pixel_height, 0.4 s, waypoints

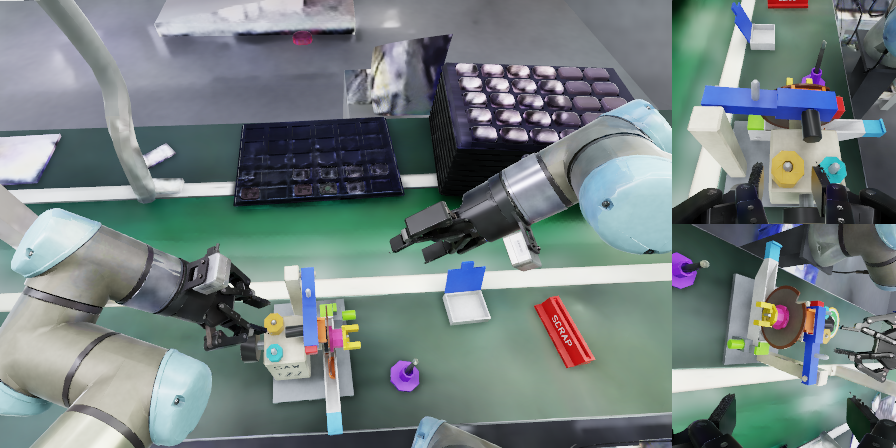R 113 477 270, -69 72 -6, -70 -69 -21, 88. L -128 570 199, 57 82 3, 9 -3 -100, 42. Camera 770, 0 83 56, 100 0 0

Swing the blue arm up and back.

R344277231475481537500 L259317200500500500500
